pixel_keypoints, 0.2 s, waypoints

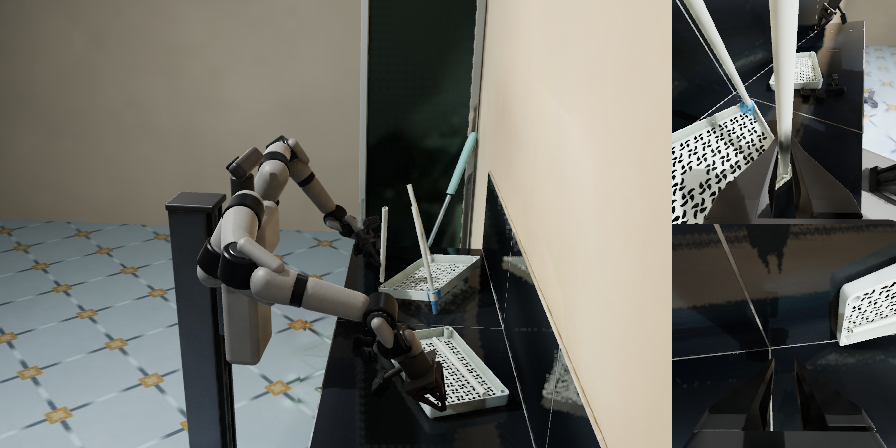R 213 361 1346, 52 80 30, 16 -44 89, 25. L 138 117 2019, 39 62 -68, -92 24 -32, 14. Base. Camera 925, 0 -94 -34

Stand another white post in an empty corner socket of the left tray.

R575701499604776502604756498 L528523501541563502547559500
